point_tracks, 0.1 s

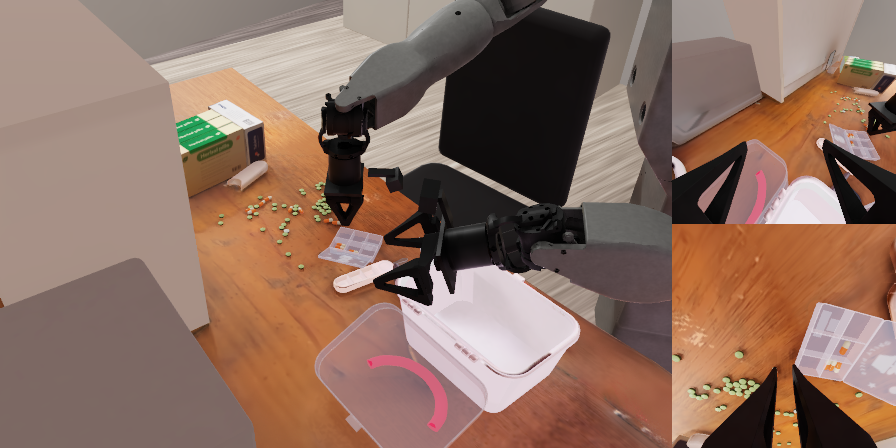R 17 -13 1232, 2 79 61, -8 61 -79, 18. L 72 50 913, -91 17 39, 22 -59 77, 90. Camera 778, 0 -79 -62
0: (344.4, 162.8, 1.159)
1: (345.7, 211.1, 1.247)
2: (344.3, 223.3, 1.217)
10: (473.1, 246.6, 0.867)
11: (393.8, 236.0, 0.956)
12: (381.1, 286.3, 0.871)

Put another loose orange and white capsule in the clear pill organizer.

0: (339.5, 155.7, 1.163)
1: (340.0, 203.9, 1.252)
2: (338.5, 216.3, 1.222)
10: (473.5, 248.1, 0.864)
11: (394.0, 237.4, 0.953)
12: (381.2, 287.8, 0.869)
